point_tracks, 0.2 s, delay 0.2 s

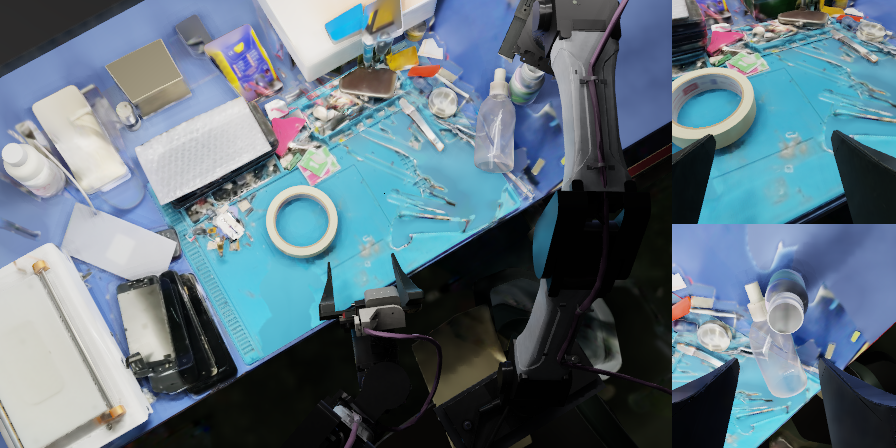R 271 -220 1227, 12 -11 99, 91 41 -7, 59. L 36 58 1255, -14 -97 21, 99 -13 4, 86. Camera 1306, 0 -20 -98
0: (545.4, 55.2, 1.109)
1: (509.1, 50.1, 1.230)
2: (562.9, 73.1, 1.225)
10: (374.5, 352.3, 1.229)
11: (399.7, 260.6, 1.257)
12: (323.8, 270.9, 1.253)

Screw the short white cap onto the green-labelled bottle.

0: (550.7, 54.9, 1.107)
1: (516.2, 48.7, 1.228)
2: (570.8, 70.6, 1.221)
10: (374.7, 352.3, 1.230)
11: (399.9, 260.5, 1.257)
12: (323.5, 271.1, 1.253)
